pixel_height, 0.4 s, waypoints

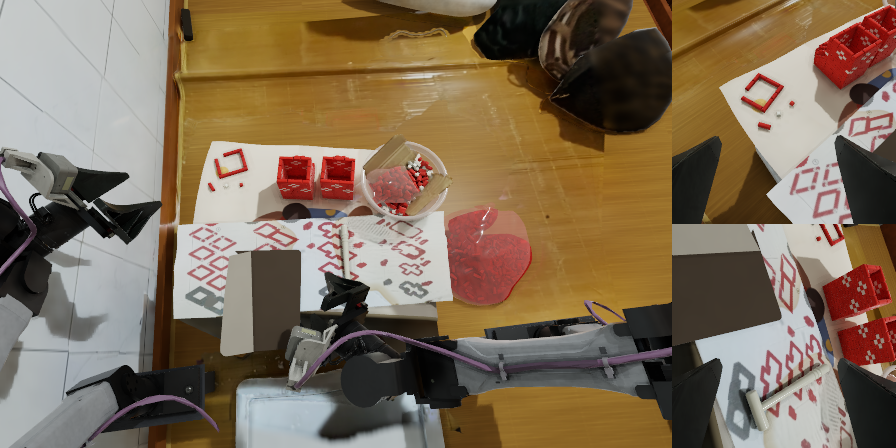R -27 617 77, -73 35 59, 30 -61 73, 87. L -344 540 253, 62 21 76, 78 -4 -63, 86. Camera 741, 0 94 33, 100 0 0

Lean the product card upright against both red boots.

R322327073554479481500 L139199198508516497501
